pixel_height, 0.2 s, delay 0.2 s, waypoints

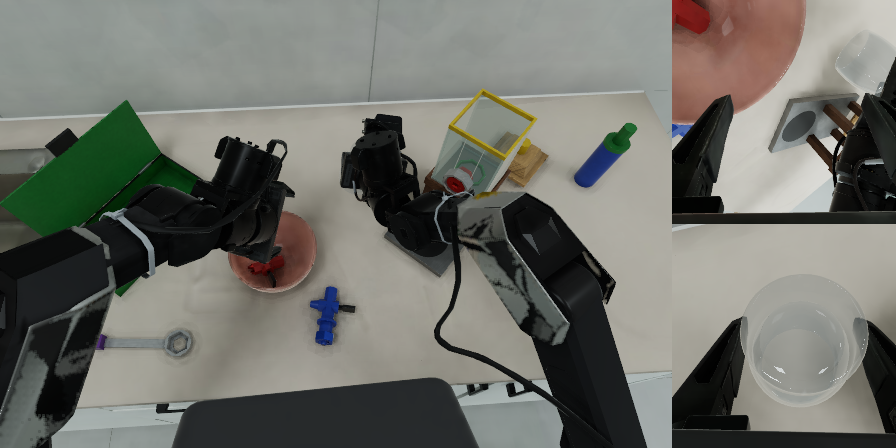R 51 623 462, -15 53 84, 98 21 4, 60. L -82 579 313, 28 84 47, 24 -53 81, 80. Camera 722, 0 88 47, 100 0 0

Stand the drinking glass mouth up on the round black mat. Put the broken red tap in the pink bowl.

R382169162505518566459 L314207170538485463516
